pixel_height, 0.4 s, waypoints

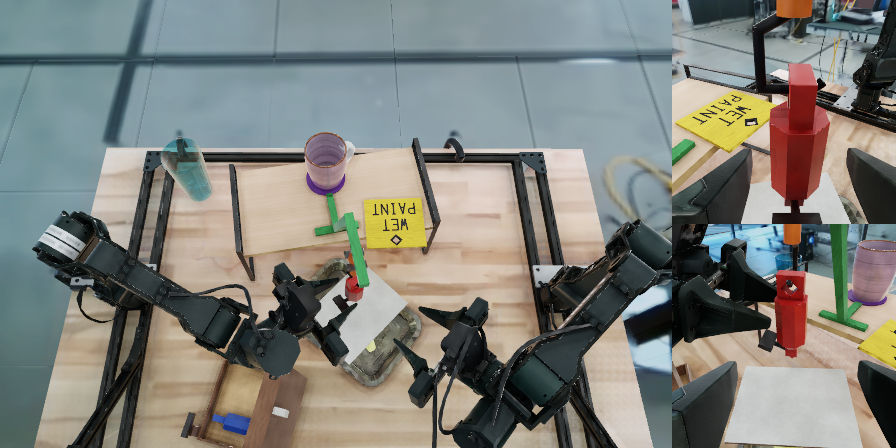R 114 793 187, -73 30 61, 65 2 76, 64. L 1 822 251, 78 24 57, 59 -1 -80, 50. Camera 1072, -1 91 43, 100 1 0

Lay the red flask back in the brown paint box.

R413328278500500500501 L346293248500500500501
